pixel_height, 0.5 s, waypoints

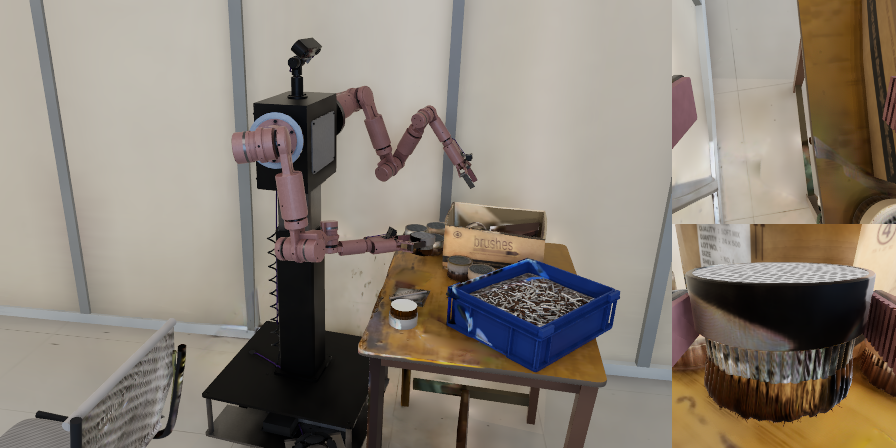R 280 757 1908, 91 7 41, 41 -6 -91, 75. L 536 657 2240, 55 82 -18, -32 0 -95, 81. Base. Camera 856, 0 34 94, 100 0 0

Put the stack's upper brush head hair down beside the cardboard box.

R418250063509502494459 L475185199500499499500 B500500500
